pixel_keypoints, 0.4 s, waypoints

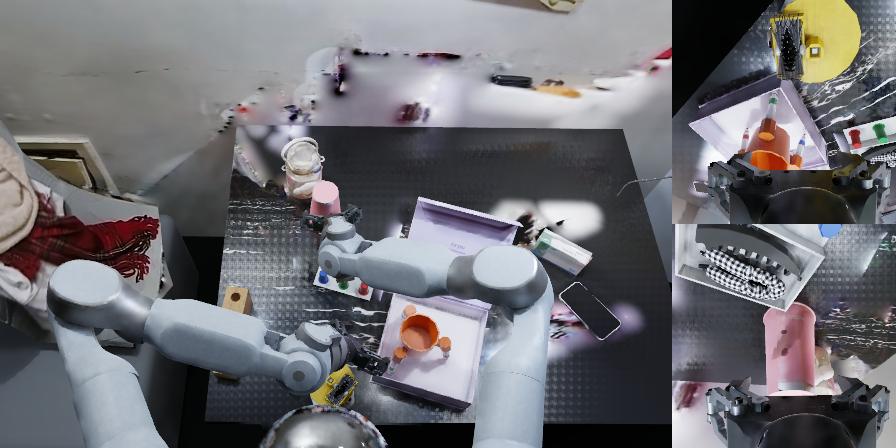R -21 -37 1421, -14 -33 93, -98 15 -9, 100. L 71 246 1204, 44 10 89, -72 -56 42, 101. Camera 1344, 1 -49 -87

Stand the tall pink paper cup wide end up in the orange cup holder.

R496490541514461538465472538 L510686500512649501557707499
